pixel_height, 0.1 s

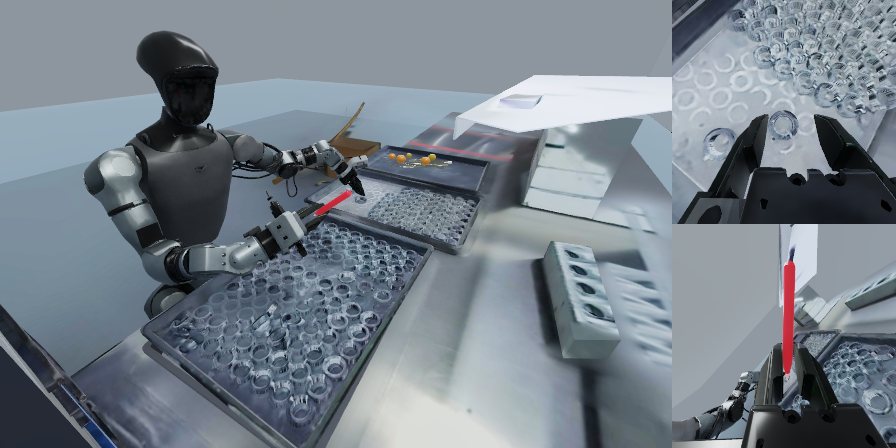R -27 275 502, 80 -27 54, 52 75 -40, 11. L 95 456 988, 66 75 1, 4 -2 -100, 51. Camera 509, 0 52 86, 100 0 0

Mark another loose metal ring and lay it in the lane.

R322211234500500500489 L361190054502499502501
